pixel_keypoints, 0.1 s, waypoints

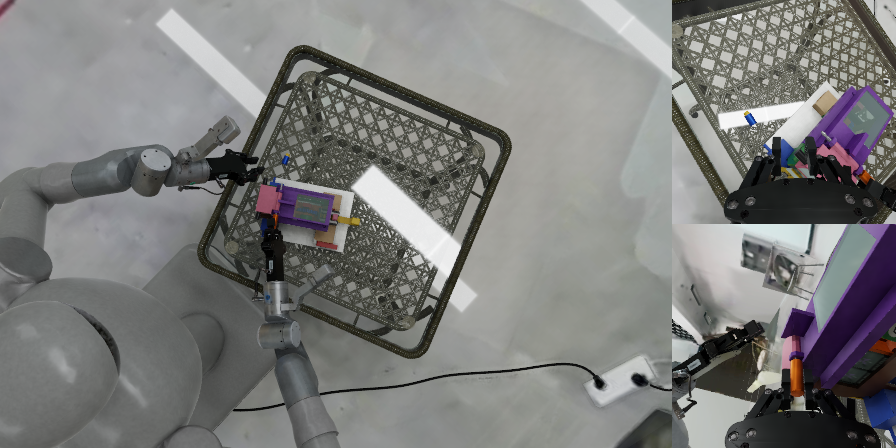R -147 1 1356, -7 -98 18, 31 15 94, 11. L -184 -132 1322, 71 -13 69, 52 76 -39, 23. Camera 1491, 0 -10 -99

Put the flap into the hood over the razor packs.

R440577500436499504439501496 L384413498430415506421400504
